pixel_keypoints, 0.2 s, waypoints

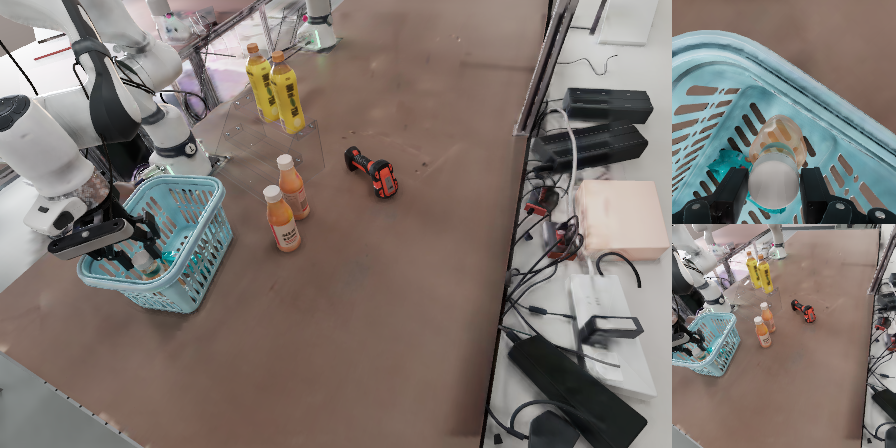R -421 76 743, 11 65 76, -92 36 -18, 40. Camera 718, -11 -65 -75

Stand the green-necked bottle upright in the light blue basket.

R276500503313549498304555508
